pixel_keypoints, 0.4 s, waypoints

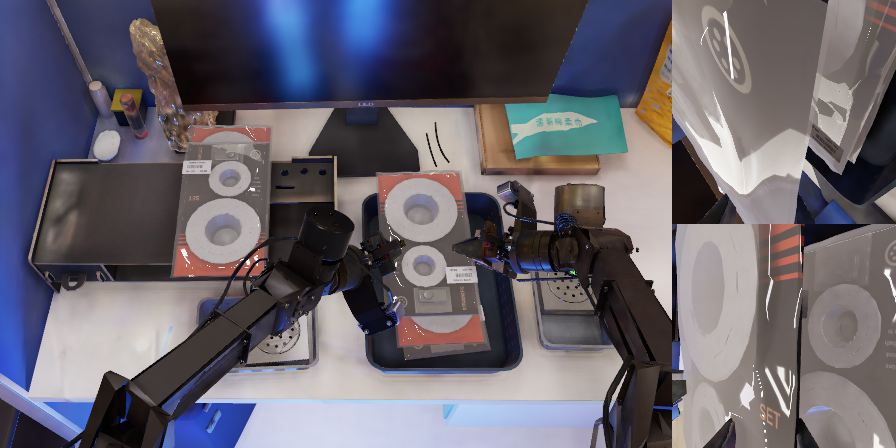R 193 41 973, -73 1 68, 65 31 70, 30. L 80 45 971, 66 -15 74, -66 36 66, 29. Camera 1005, 0 -51 -86

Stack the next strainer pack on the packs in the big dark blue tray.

R708557515627550515641561510 L513581518553561514573548519
